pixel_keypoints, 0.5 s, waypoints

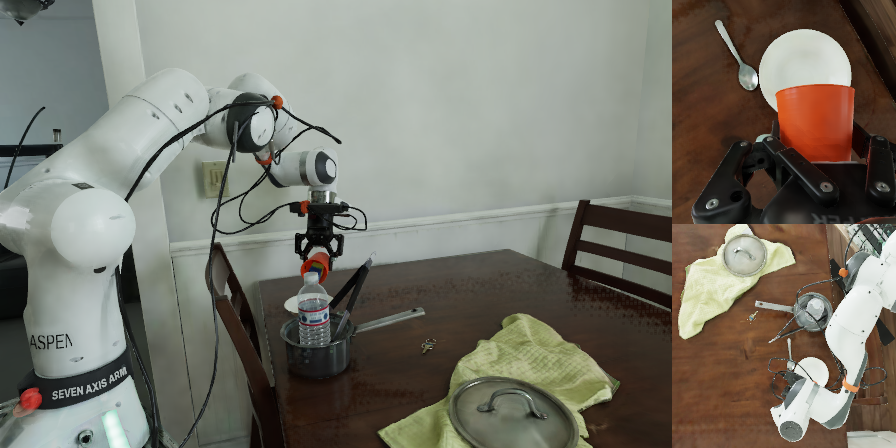R -52 127 1163, -5 99 -15, -97 -1 26, 72. Camera 478, -5 -98 -21

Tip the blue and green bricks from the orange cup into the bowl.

R483503500490566504473565495
